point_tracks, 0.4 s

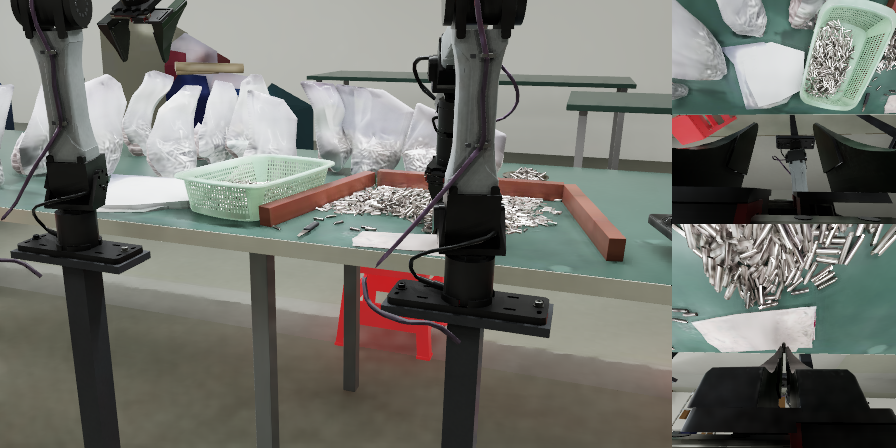R 179 -4 1074, 1 93 37, 93 13 -35, 4. L -359 -321 1240, 15 72 67, 94 11 -33, 87. Camera 340, 0 -96 -28
0: (449.6, 150.3, 1.030)
1: (438.3, 220.8, 1.078)
2: (452.8, 222.6, 1.070)
10: (121.3, -8.0, 1.159)
11: (169.4, 53.9, 1.222)
12: (121.7, 52.5, 1.258)

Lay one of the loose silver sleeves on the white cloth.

0: (449.9, 152.1, 1.031)
1: (440.0, 222.5, 1.080)
2: (452.0, 224.1, 1.072)
10: (121.3, -8.1, 1.159)
11: (169.4, 53.9, 1.222)
12: (121.7, 52.5, 1.258)
